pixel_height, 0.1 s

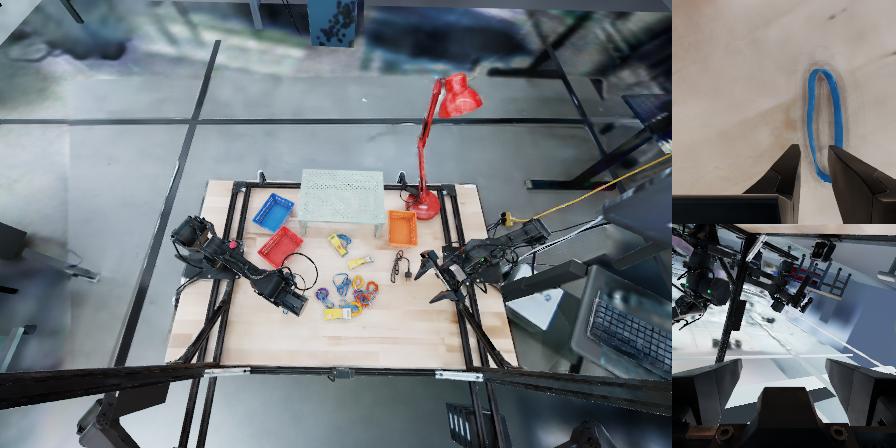R 278 845 176, -82 2 -58, 55 32 -77, 79. L -183 997 167, -1 100 1, 90 1 -43, 14. Camera 1043, 0 90 43, 100 0 0

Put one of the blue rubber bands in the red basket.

R425289197 L284301041500497500499
